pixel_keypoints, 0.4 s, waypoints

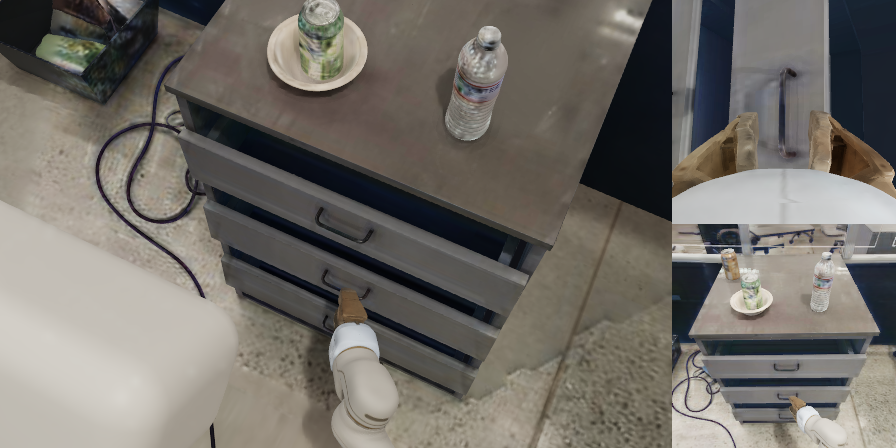R 15 148 1395, -13 -58 80, 21 -81 -55, 40. Camera 917, 0 -46 -89

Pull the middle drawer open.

R513667524501619522507581520
